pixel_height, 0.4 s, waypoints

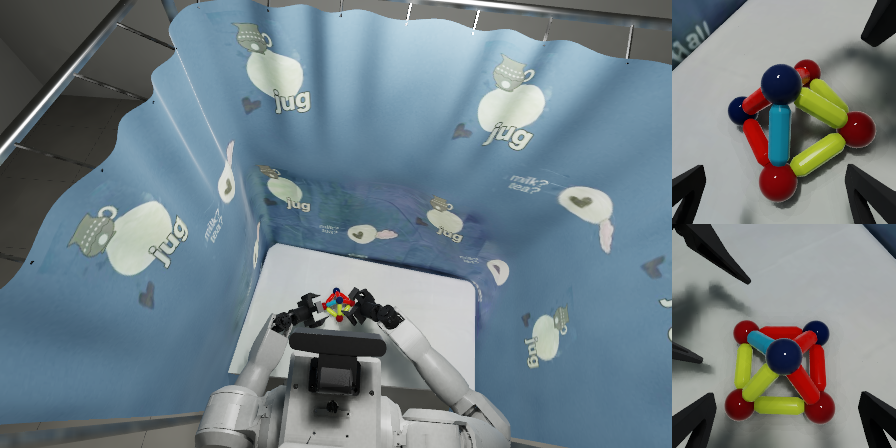R 89 1283 352, -61 67 42, 60 4 80, 89. L -26 1328 350, 72 55 42, 36 22 -91, 89. Camera 1400, 2 87 49, 100 -2 0

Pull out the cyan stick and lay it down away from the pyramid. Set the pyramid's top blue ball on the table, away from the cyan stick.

R349304113504502506455 L322306073497502501445
